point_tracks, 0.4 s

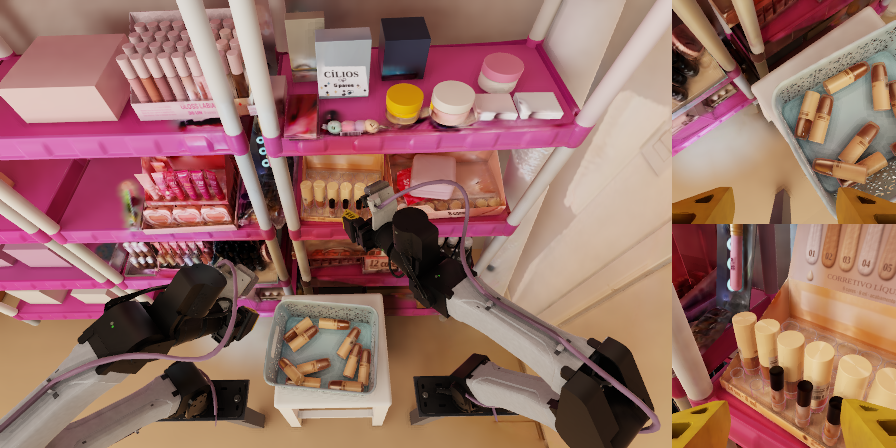R 51 -32 734, -50 -56 66, 85 -45 27, 49. L -186 165 692, 34 6 94, 82 46 -33, 44. Camera 742, -2 -55 -84
0: (395.4, 242.9, 0.654)
1: (346.2, 216.0, 0.724)
2: (374.0, 201.6, 0.743)
10: (198.1, 319.9, 0.580)
11: (253.5, 316.6, 0.682)
12: (229.7, 299.0, 0.703)

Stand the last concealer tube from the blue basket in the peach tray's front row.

0: (394.5, 258.6, 0.646)
1: (349.5, 226.8, 0.723)
2: (379.3, 214.6, 0.737)
10: (198.1, 319.8, 0.580)
11: (253.7, 316.6, 0.681)
12: (229.7, 298.9, 0.703)
